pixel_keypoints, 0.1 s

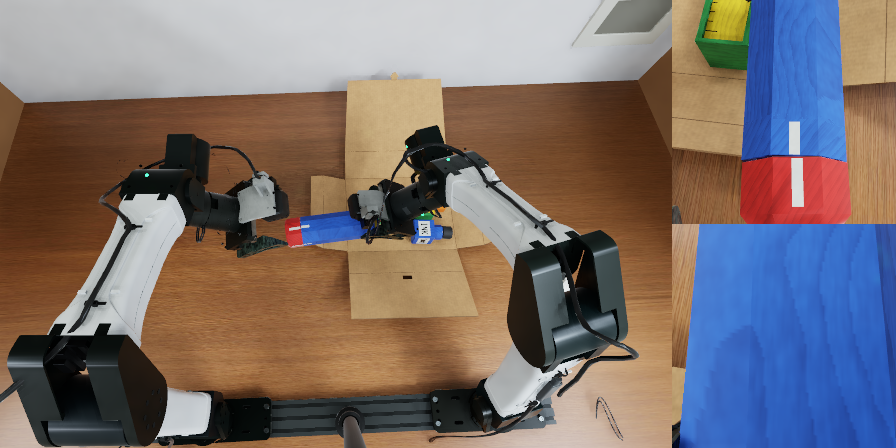R 56 -1 745, -70 33 63, -14 -93 33, 53. L -102 -2 677, 71 15 69, 13 93 -33, 77. Camera 797, -1 -37 -93

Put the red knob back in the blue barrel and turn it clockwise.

R579465500530510509528487491 L382482500446539499441460502
